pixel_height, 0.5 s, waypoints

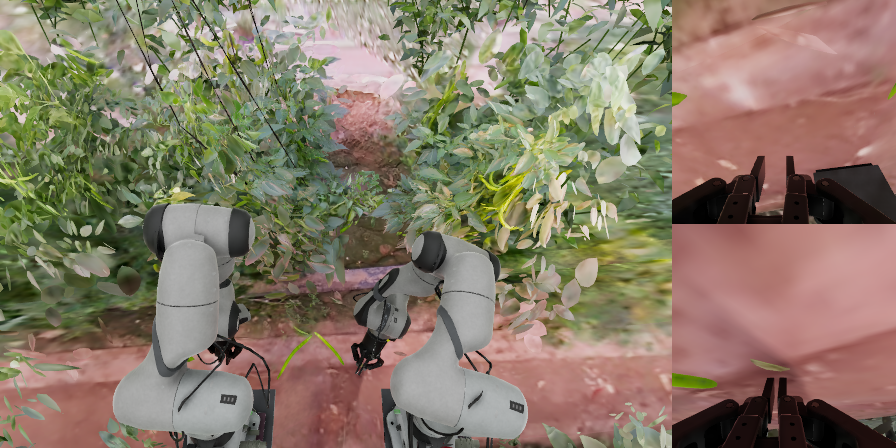R 112 1491 326, -36 72 -60, 85 -1 -53, 7. L -352 1364 332, -9 91 -40, 98 0 -21, 23. Camera 1509, 2 84 54, 100 -2 0

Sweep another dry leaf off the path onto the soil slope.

R359371012501499501501 L224359145500500500499
